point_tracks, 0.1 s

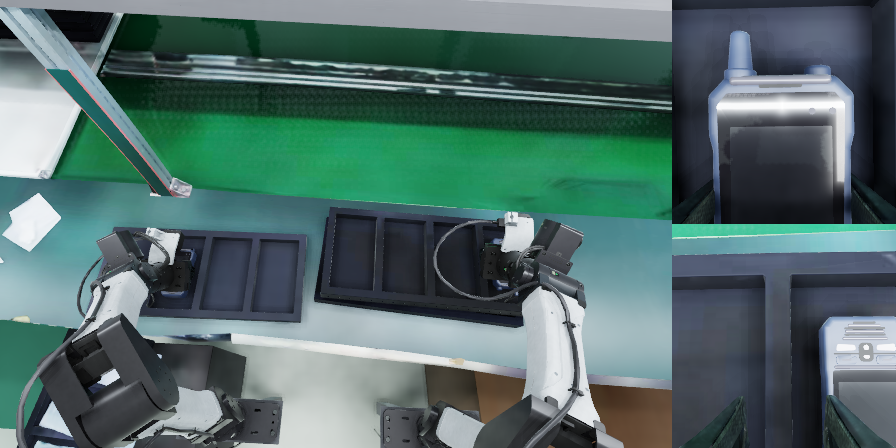R 341 66 761, 2 -16 99, 100 8 -1, 39. L -376 113 839, 1 1 100, 100 4 -1, 54. Camera 837, 2 -42 -91
0: (519.2, 269.7, 0.642)
1: (478.6, 252.8, 0.761)
2: (505.5, 255.1, 0.761)
10: (153.2, 278.1, 0.719)
11: (195.1, 271.7, 0.839)
12: (164.6, 270.4, 0.839)

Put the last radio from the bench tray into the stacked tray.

0: (519.1, 269.9, 0.643)
1: (478.7, 252.9, 0.761)
2: (505.3, 255.1, 0.761)
10: (141.2, 267.2, 0.667)
11: (177.7, 260.8, 0.788)
12: (163.4, 260.1, 0.787)
